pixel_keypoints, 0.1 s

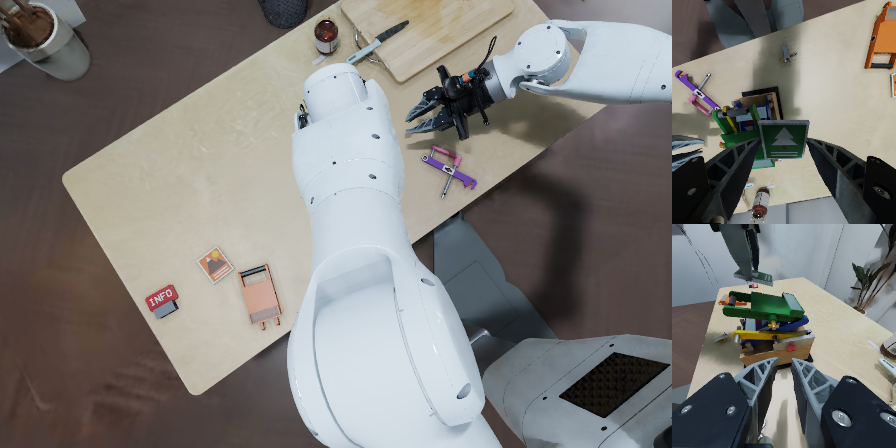R 157 -203 814, -78 30 55, -25 -95 17, 14. L 9 -114 746, 1 10 100, -94 33 -2, 55. Camera 903, 0 -17 -99

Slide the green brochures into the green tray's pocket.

R634309500579361501575341499 L519366502507402502525392501
